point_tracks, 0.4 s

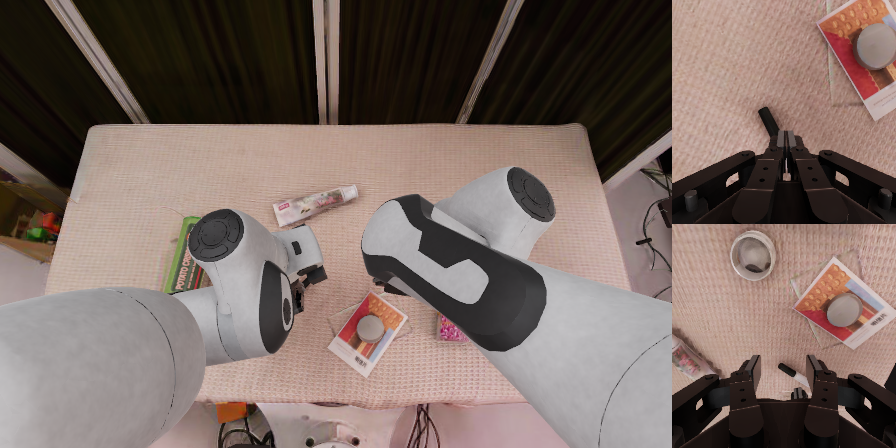R 80 72 729, -40 32 86, -3 93 -36, 42. L -73 120 785, 20 33 92, 36 85 -38, 1. Camera 838, 0 -39 -92
0: (421.2, 246.7, 0.626)
1: (381.7, 248.7, 0.740)
2: (382.0, 283.2, 0.718)
10: (275.7, 273.9, 0.674)
11: (299.0, 293.2, 0.781)
12: (295.3, 282.8, 0.789)

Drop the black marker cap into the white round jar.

0: (421.1, 246.3, 0.626)
1: (381.6, 248.4, 0.740)
2: (381.9, 282.9, 0.718)
10: (269.2, 283.0, 0.660)
11: (292.5, 311.6, 0.762)
12: (270.7, 285.6, 0.781)
